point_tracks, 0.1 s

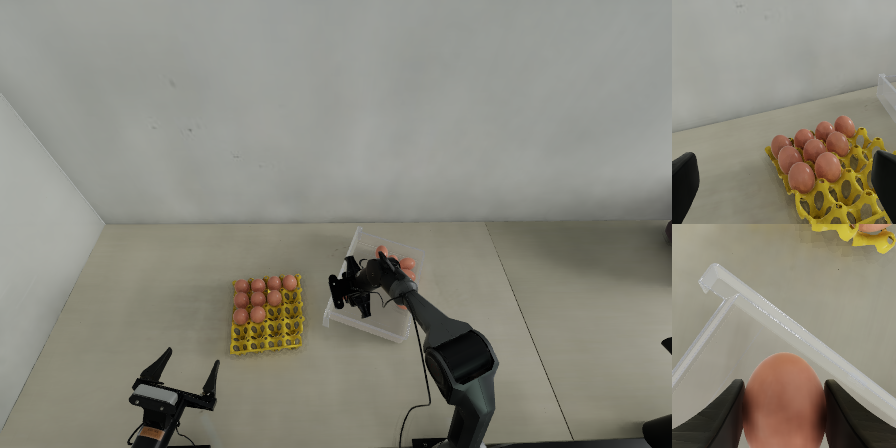R 33 190 938, -33 39 86, -26 -91 31, 42. L -309 294 720, 17 -68 71, 97 25 1, 99. Camera 968, 3 -63 -78
0: (364.9, 281.7, 0.835)
1: (350.7, 303.2, 0.928)
2: (344.6, 281.4, 0.948)
10: (161.3, 422.7, 0.634)
11: (218.5, 367.9, 0.720)
12: (164.9, 354.1, 0.719)

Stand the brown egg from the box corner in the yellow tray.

0: (351.9, 281.8, 0.828)
1: (342.6, 298.7, 0.931)
2: (333.9, 279.6, 0.942)
10: (161.3, 422.7, 0.634)
11: (218.6, 367.9, 0.720)
12: (164.8, 354.1, 0.719)
